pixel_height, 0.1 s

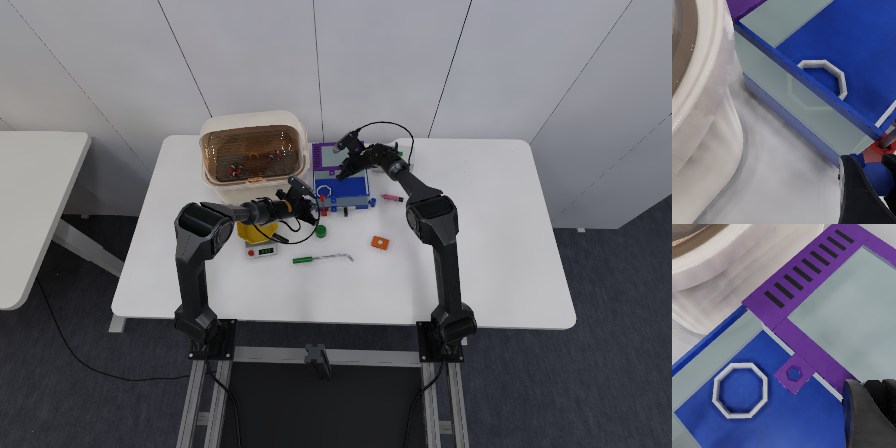R 14 962 709, -48 77 43, 67 1 74, 14. L -99 1006 584, 48 70 52, 74 -1 -67, 16. Camera 1079, -1 89 45, 100 2 0

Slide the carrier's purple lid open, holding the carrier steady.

R345166118501501501486 L310205073500502501484
